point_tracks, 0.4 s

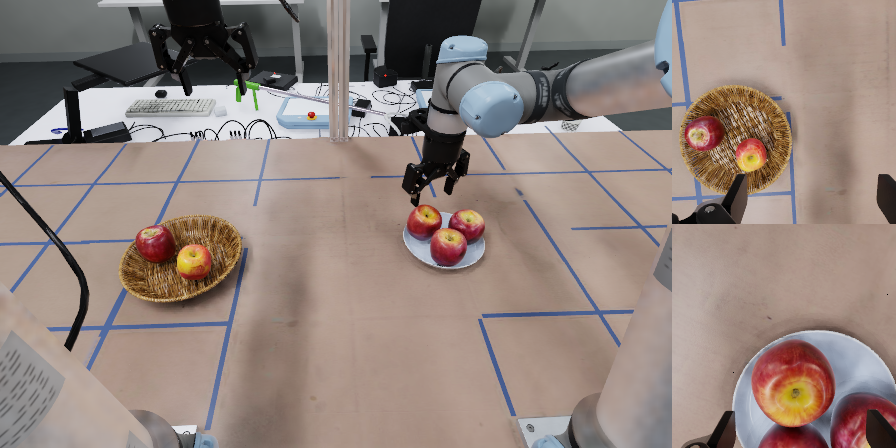R 210 -55 811, 1 74 67, 90 -30 32, 88. L -197 -215 606, 2 69 73, 100 1 -3, 88. Camera 625, -1 -74 -68
0: (440.8, 151.7, 0.731)
1: (410.5, 205.9, 0.794)
2: (450.3, 192.4, 0.828)
10: (195.4, 14.3, 0.519)
11: (249.3, 94.1, 0.604)
12: (185.0, 94.4, 0.608)

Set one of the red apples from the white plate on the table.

0: (438.6, 156.1, 0.737)
1: (408.7, 209.5, 0.800)
2: (447.6, 195.4, 0.837)
